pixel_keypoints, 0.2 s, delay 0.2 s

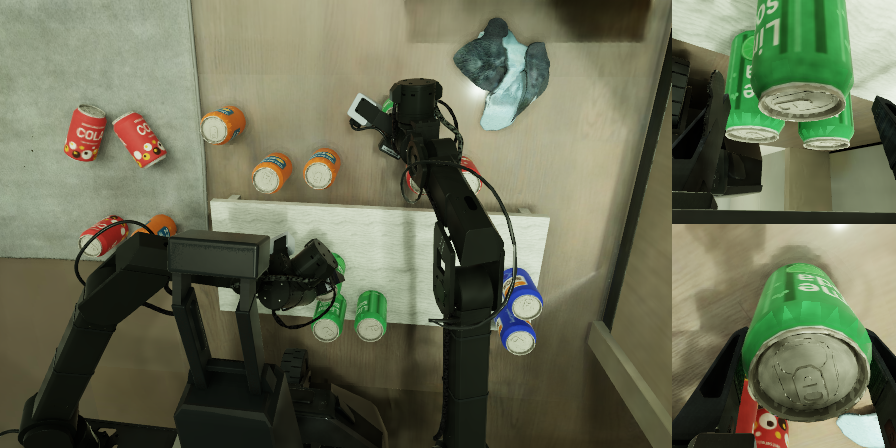R 119 -202 911, -4 -45 89, 49 -79 -37, 66. L -30 125 931, 34 10 93, 87 -42 -27, 87. Camera 1014, -11 36 -92

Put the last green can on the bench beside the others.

R569399452551387452562353468 L408543465464529471415566470
